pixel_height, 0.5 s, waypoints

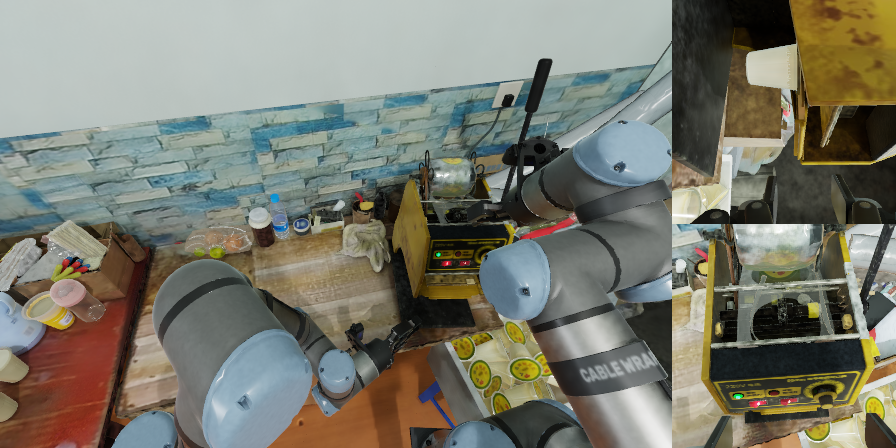R 320 473 431, 3 88 47, 100 0 -5, 88. L 205 822 372, 80 1 60, 1 -100 1, 40. Camera 988, -1 74 67, 100 2 0

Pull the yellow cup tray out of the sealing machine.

L448296168500500500499
